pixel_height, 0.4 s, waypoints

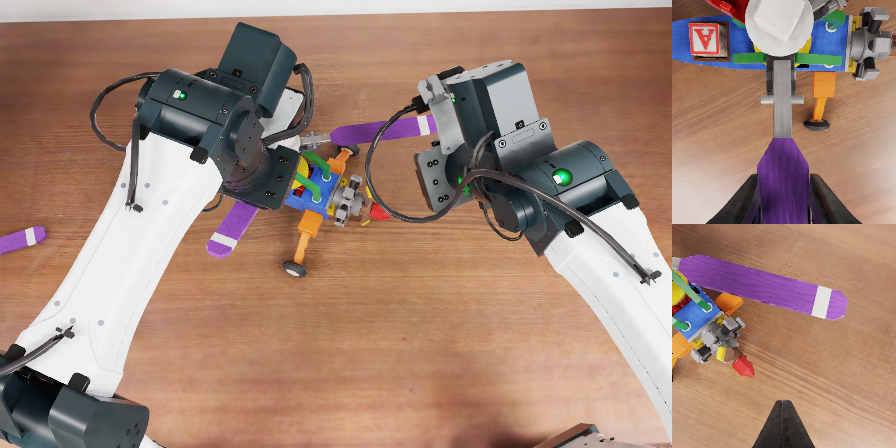R 113 646 326, -23 82 53, 92 0 39, 0. L -95 664 305, 4 97 22, 94 4 -34, 25. Camera 904, -1 93 36, 100 1 0

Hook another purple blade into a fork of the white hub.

R439159258500500500500 L258184236500500500475
